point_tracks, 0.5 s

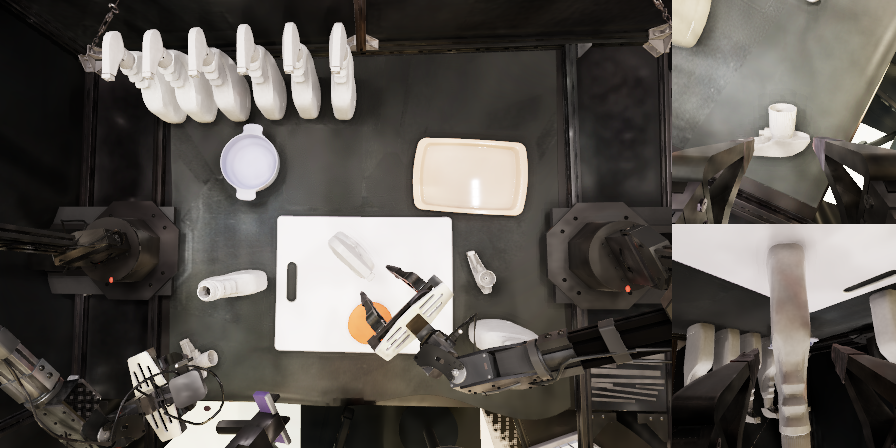R 74 104 715, -44 -44 78, -71 71 0, 57. L -280 283 786, 29 -7 95, 41 91 -6, 49. Camera 856, -7 -7 -100
0: (419.8, 327.9, 0.622)
1: (393.9, 268.2, 0.715)
2: (362.8, 299.3, 0.715)
10: (143.0, 402.3, 0.671)
11: (196.6, 388.8, 0.784)
12: (182.6, 355.2, 0.788)

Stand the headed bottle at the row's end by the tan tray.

0: (419.8, 327.9, 0.622)
1: (394.1, 268.0, 0.715)
2: (362.6, 299.5, 0.715)
10: (145.0, 401.0, 0.677)
11: (198.3, 386.9, 0.789)
12: (183.9, 353.1, 0.792)
